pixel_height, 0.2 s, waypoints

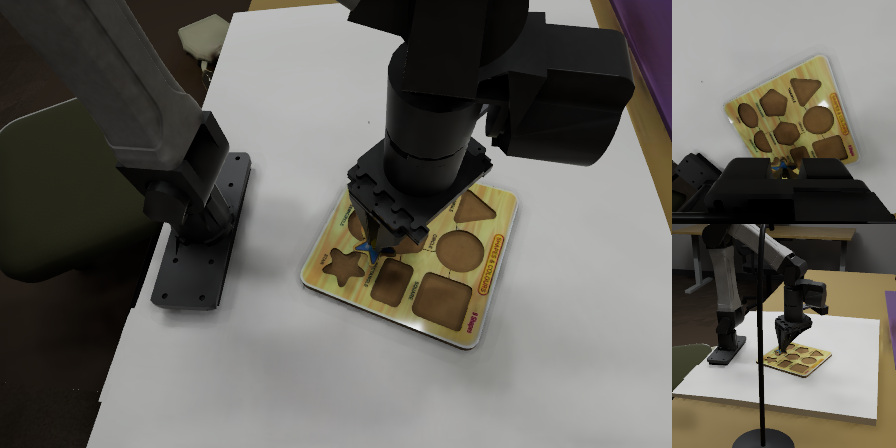R 8 357 193, -1 99 15, 65 12 -75, 6. Camera 409, -7 86 51, 100 9 0

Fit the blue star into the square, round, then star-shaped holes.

R359241054505498498494
